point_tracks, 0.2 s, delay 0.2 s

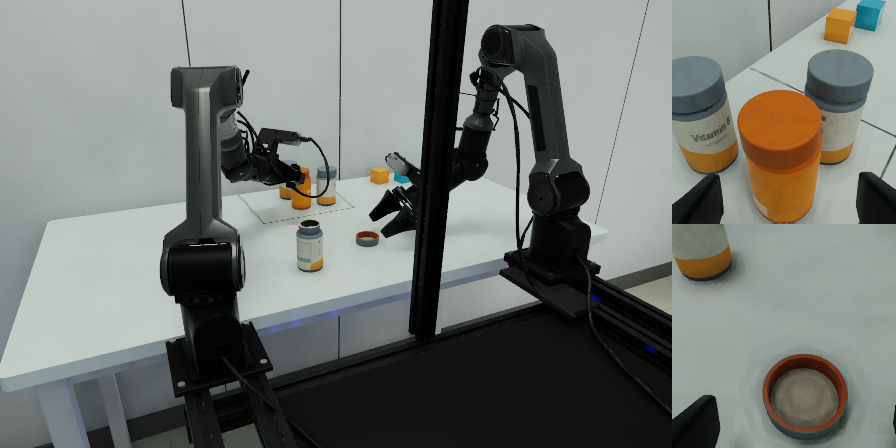R 98 -4 1017, -81 58 7, -19 -39 90, 84. L -114 -115 1140, 43 7 90, 88 20 -44, 65. Camera 446, 0 -92 -40
0: (427.3, 190.1, 1.008)
1: (388.4, 232.1, 0.970)
2: (374.9, 213.4, 1.064)
10: (260.3, 167.7, 1.032)
11: (303.7, 179.1, 1.121)
12: (274.5, 173.7, 1.158)

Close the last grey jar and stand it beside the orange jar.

0: (427.3, 190.1, 1.008)
1: (388.5, 232.2, 0.970)
2: (374.8, 213.5, 1.064)
10: (248.6, 153.8, 0.977)
11: (296.8, 168.1, 1.062)
12: (266.9, 162.1, 1.103)
